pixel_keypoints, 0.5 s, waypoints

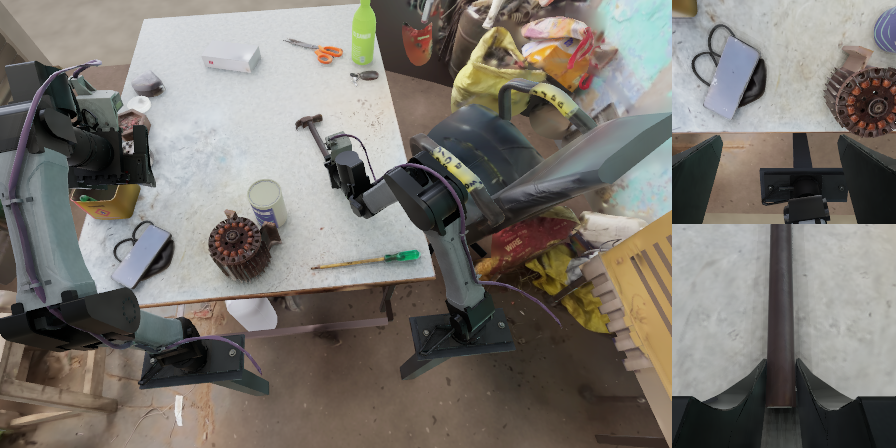R -7 -168 1058, -35 -61 71, 92 -36 14, 20. L -394 -81 669, -5 -2 100, 100 -6 5, 87. Camera 861, -2 -49 -87

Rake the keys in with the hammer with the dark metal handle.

R516406530501375528507373524 L251424500322434500264438500
